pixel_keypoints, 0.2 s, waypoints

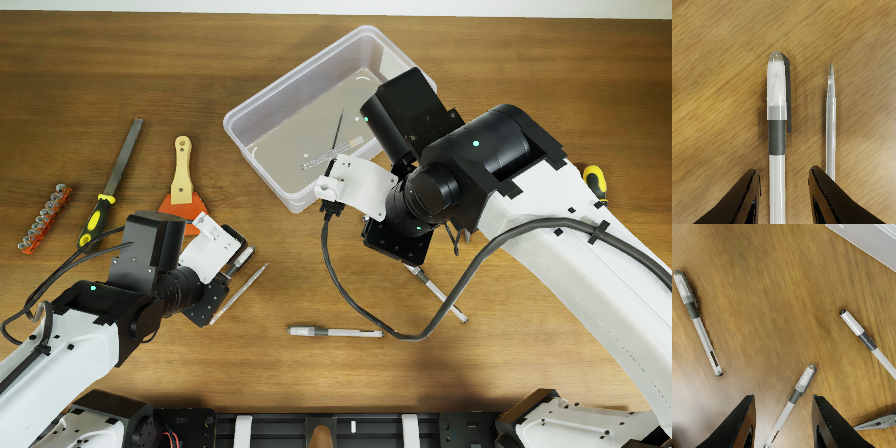R 55 8 585, -24 25 94, 35 -88 32, 29. L -176 80 721, 27 -4 96, 79 57 -20, 26. Camera 747, 1 -36 -93

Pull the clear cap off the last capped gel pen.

R585467500537540498551482501 L335600507394593506371566506
